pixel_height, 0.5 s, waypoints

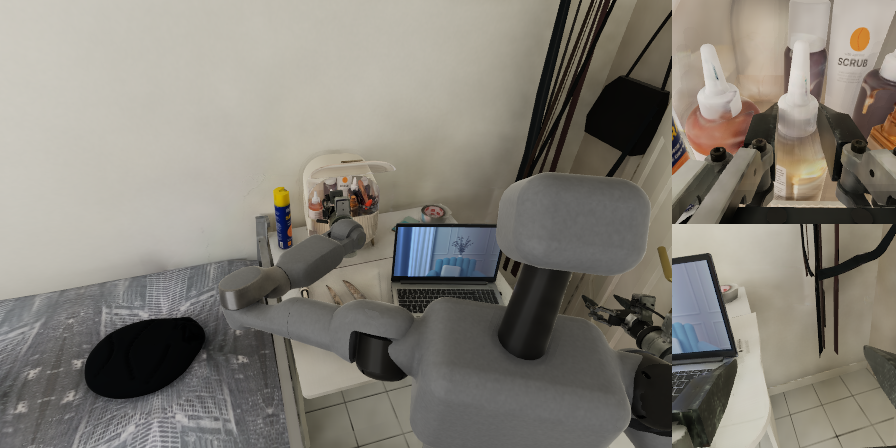R 714 830 727, -6 29 95, 100 3 5, 88. L -13 809 1140, -17 26 95, 98 0 18, 25. Camera 1046, 0 62 78, 100 0 0

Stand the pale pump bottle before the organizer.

L335199254532500506489
